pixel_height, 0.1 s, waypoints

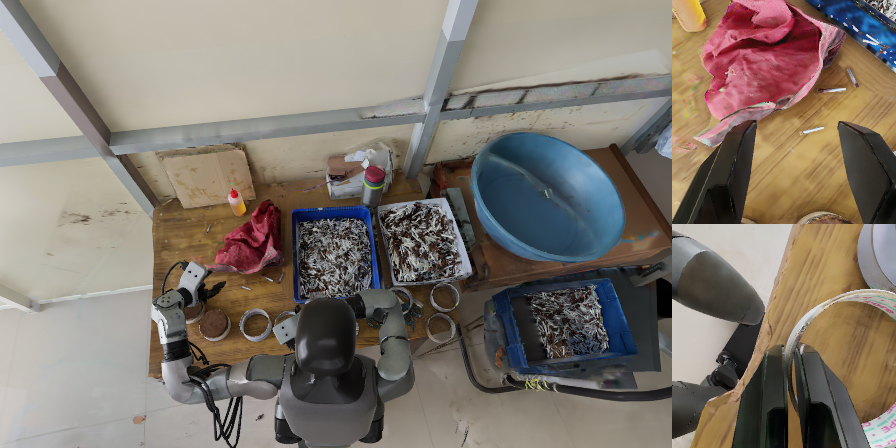R -92 1117 248, -40 88 -25, -50 2 86, 4. L -305 1023 387, 48 57 66, 81 -1 -58, 47. Camera 1166, 2 88 48, 100 -2 0

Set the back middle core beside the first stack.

R294340038502498500496 L216279143500500500501
